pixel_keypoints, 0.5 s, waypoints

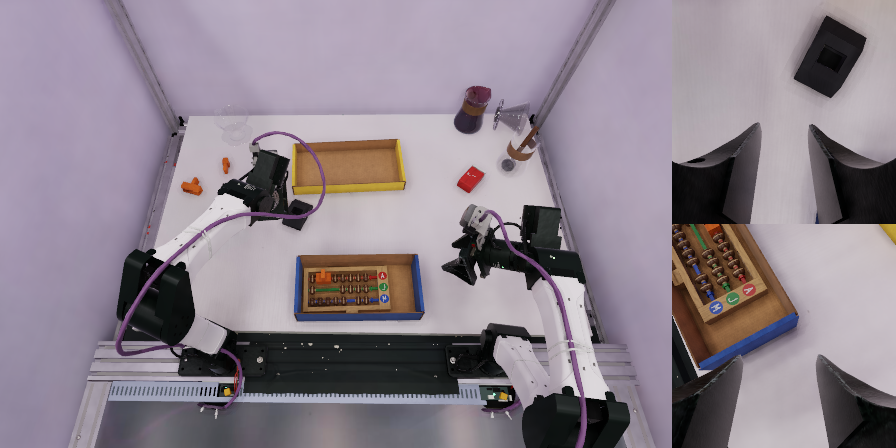R 251 68 869, -76 -12 63, 48 -76 43, 57. L -158 -33 989, -5 -14 99, 100 -6 4, 37. Camera 966, -2 -49 -87

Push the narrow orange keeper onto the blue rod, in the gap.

R671562500607570498620525502 L412469548432453538407455539
